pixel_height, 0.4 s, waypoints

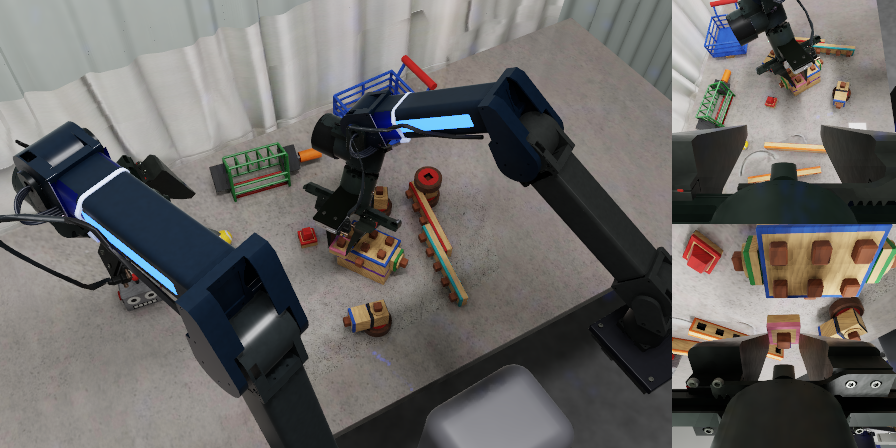R 3 935 640, -25 87 -42, 87 0 -50, 31. L -174 671 507, 49 72 50, 54 20 -82, 65. Camera 1037, 0 81 59, 100 1 0

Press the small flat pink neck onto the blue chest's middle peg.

R358236118499499501469 L200215366499499500501
